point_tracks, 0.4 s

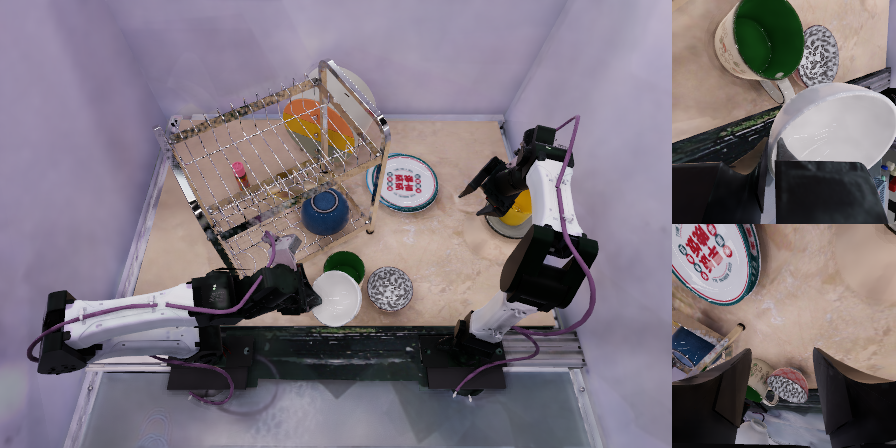R 348 -56 937, -21 13 97, 72 69 6, 58. L -47 163 820, 57 -8 82, 81 -14 -58, 7. Camera 955, 0 -49 -87
0: (505.1, 191.4, 0.821)
1: (463.3, 191.0, 0.935)
2: (484.7, 212.6, 0.940)
10: (276.6, 312.7, 0.722)
11: (319.6, 297.8, 0.812)
12: (310.2, 298.1, 0.828)

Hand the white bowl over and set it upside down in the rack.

0: (491.5, 207.5, 0.792)
1: (442.7, 192.7, 0.888)
2: (460.4, 223.2, 0.914)
10: (296.5, 307.0, 0.738)
11: (341.7, 280.7, 0.805)
12: (335.9, 280.9, 0.821)
